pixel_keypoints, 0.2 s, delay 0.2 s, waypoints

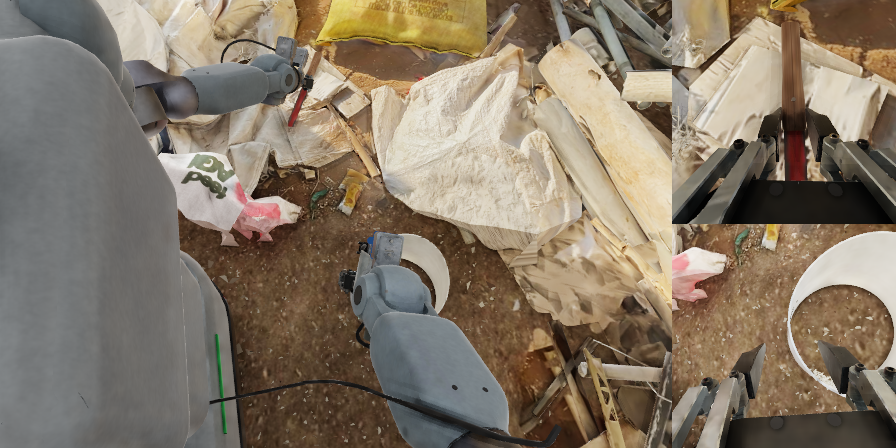R 51 110 928, -7 3 100, 98 16 7, 55. L -82 -393 1306, 20 -25 95, 96 24 -14, 23. Camera 1008, 0 -47 -88

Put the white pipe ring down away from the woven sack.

R535592500506578500546587500 L458286501483293499458285502
